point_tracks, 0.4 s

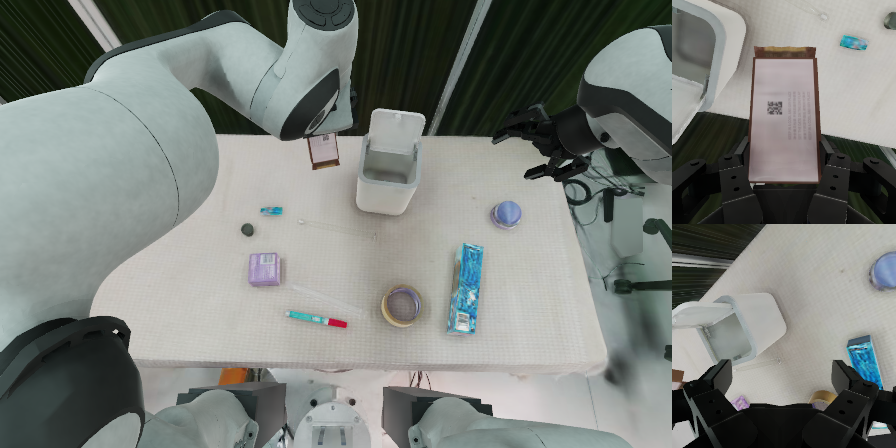R 322 -122 651, -39 17 90, 73 66 19, 85. L -35 -209 717, -7 10 99, -97 21 -9, 53. Camera 865, 0 -38 -92
0: (579.6, 129.7, 0.543)
1: (494.5, 136.5, 0.641)
2: (531.2, 176.5, 0.661)
10: (319.9, 91.7, 0.598)
11: (300.7, 122.8, 0.714)
12: (336.1, 116.0, 0.721)

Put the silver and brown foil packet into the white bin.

0: (579.6, 129.8, 0.543)
1: (494.5, 136.5, 0.641)
2: (531.2, 176.5, 0.661)
10: (378.1, 130.1, 0.568)
11: (353.8, 125.7, 0.683)
12: (392.2, 126.9, 0.681)
